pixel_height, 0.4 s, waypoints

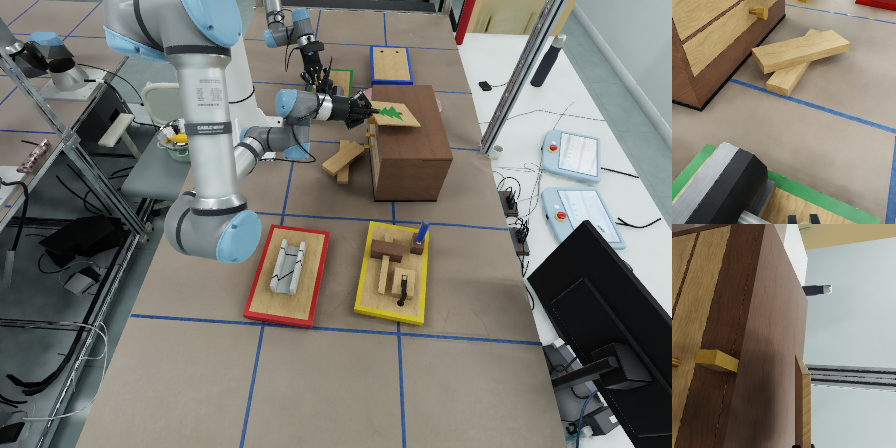R 133 708 936, 88 34 33, 32 -94 12, 6. L -63 907 1346, 25 71 -66, -93 0 -36, 12. Camera 1006, 1 82 57, 100 -1 0

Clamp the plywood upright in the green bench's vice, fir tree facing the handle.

R373110306500500500494 L319091098500500499488
